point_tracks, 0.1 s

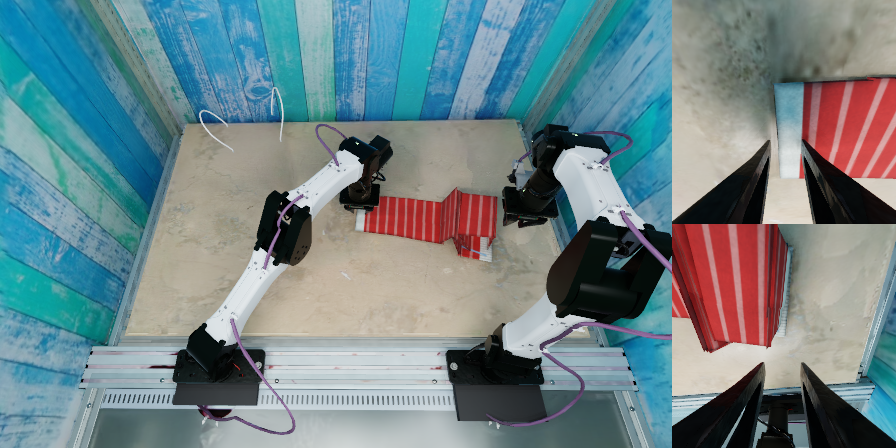R 408 -4 800, 2 50 86, 99 11 -9, 31. L 67 -39 981, 6 46 88, 99 7 -10, 31. Camera 852, -2 -49 -87
0: (538.3, 191.9, 0.697)
1: (501.8, 221.1, 0.803)
2: (525.0, 223.6, 0.798)
10: (359.8, 186.1, 0.875)
11: (368.7, 210.6, 0.978)
12: (350.6, 209.4, 0.983)

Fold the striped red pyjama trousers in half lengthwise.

0: (538.3, 192.0, 0.696)
1: (502.0, 221.2, 0.802)
2: (524.8, 223.6, 0.798)
10: (359.2, 185.5, 0.876)
11: (368.2, 209.5, 0.980)
12: (350.5, 208.6, 0.985)
